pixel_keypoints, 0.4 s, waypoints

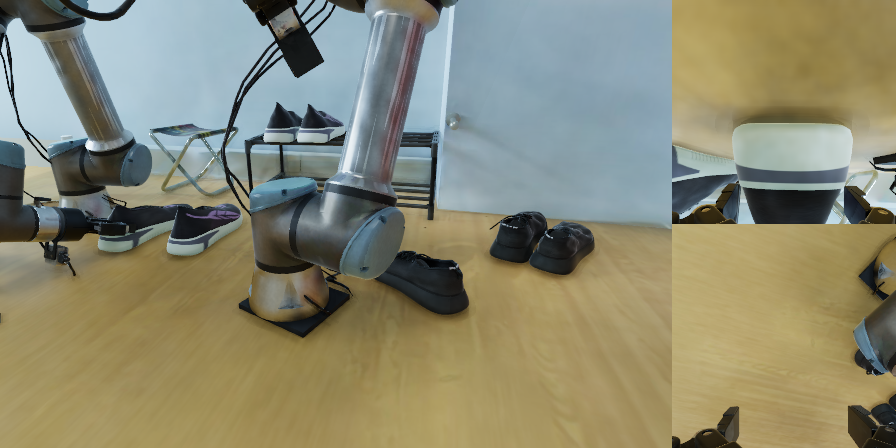R -20 -123 318, 50 79 36, -7 -38 92, 88. L -540 4 1005, 40 2 92, -90 -15 40, 87. Camera 426, -1 -93 -38

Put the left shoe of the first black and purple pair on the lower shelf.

R386092500476273492475269506 L251500524281496522312507520
